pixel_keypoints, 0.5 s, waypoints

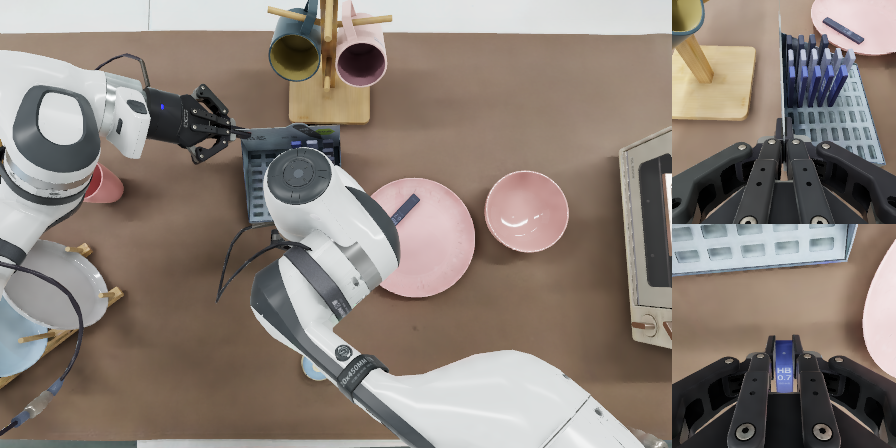R -41 46 789, -2 27 96, 100 3 1, 18. L -159 -154 749, 77 6 63, 2 99 -12, 3. Camera 854, 0 -12 -99

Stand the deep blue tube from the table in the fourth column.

R463596420468548431480545427 L334342502404372503404357503
